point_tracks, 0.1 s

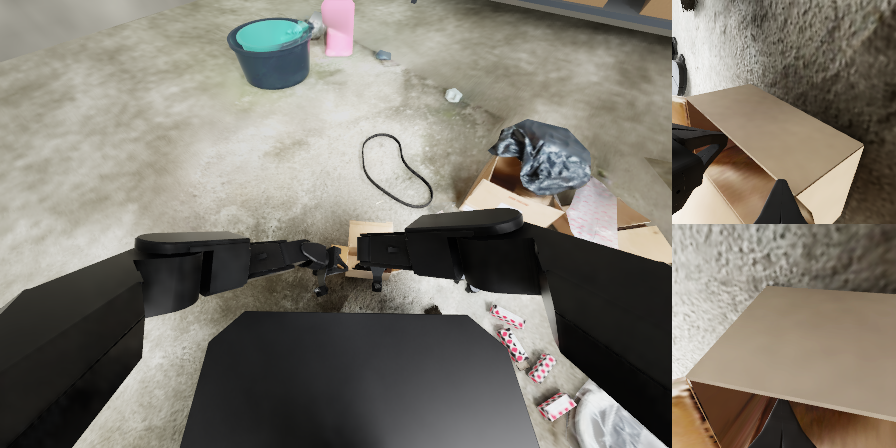R 157 124 752, 34 34 88, -94 2 35, 0. L 30 141 716, 76 36 54, -65 38 66, 0. Base. Camera 768, -2 -52 -86
0: (376.6, 252.9, 0.646)
1: (386.0, 261.3, 0.748)
2: (380.0, 261.0, 0.755)
10: (315.0, 257.5, 0.651)
11: (343.2, 269.0, 0.723)
12: (347.5, 267.4, 0.710)
base: (0.000, 0.000, 0.000)

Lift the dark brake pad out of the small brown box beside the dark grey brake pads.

0: (377.7, 254.1, 0.657)
1: (387.8, 261.6, 0.758)
2: (381.8, 261.4, 0.765)
10: (314.6, 258.3, 0.653)
11: (342.7, 269.6, 0.725)
12: (347.0, 268.1, 0.712)
